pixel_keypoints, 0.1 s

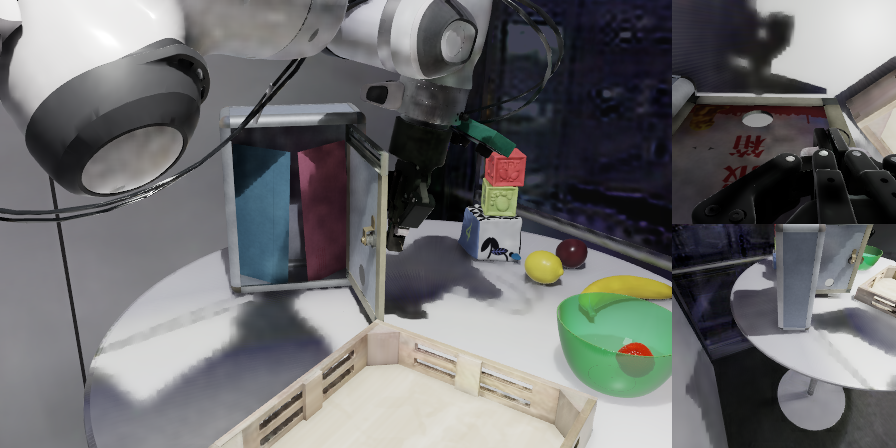R 79 23 851, -21 93 31, 23 35 -91, 6. Camera 473, 0 -93 -37

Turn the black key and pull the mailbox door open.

R582405503556527499560535505
